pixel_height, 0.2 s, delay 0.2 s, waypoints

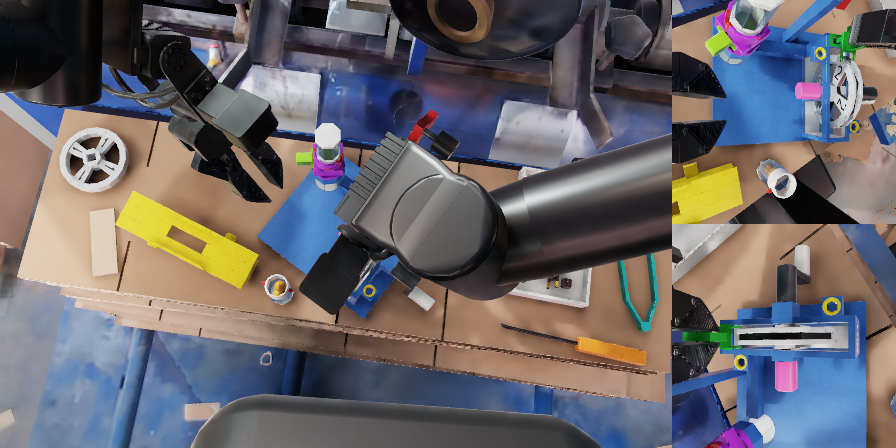R 89 717 207, 19 95 24, -79 1 61, 9. L -93 735 240, 37 88 -29, -61 0 -79, 20. Camera 773, 0 97 25, 100 0 0

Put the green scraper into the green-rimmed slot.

R406207052500500500491 L266186039500500500499
